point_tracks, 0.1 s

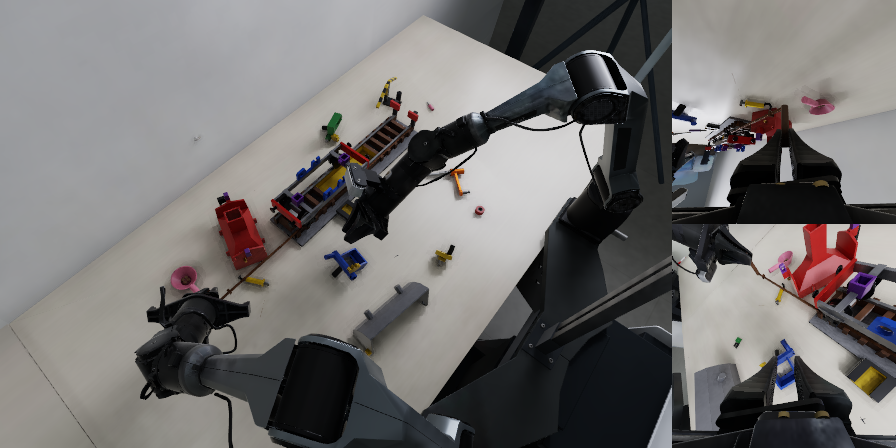R 28 17 824, -63 67 41, -9 -58 81, 23. L -228 130 745, -4 -23 97, -100 4 -3, 9. Camera 797, 0 -52 -85
0: (390.5, 190.9, 0.775)
1: (351.2, 239.1, 0.806)
2: (348.7, 226.4, 0.841)
10: (190.2, 326.7, 0.628)
11: (202.4, 296.0, 0.744)
12: (218.7, 295.3, 0.745)

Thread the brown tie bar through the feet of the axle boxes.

0: (391.2, 197.4, 0.777)
1: (352.1, 245.5, 0.808)
2: (349.5, 232.7, 0.843)
10: (191.5, 327.2, 0.634)
11: (206.2, 296.5, 0.750)
12: (217.2, 295.9, 0.751)
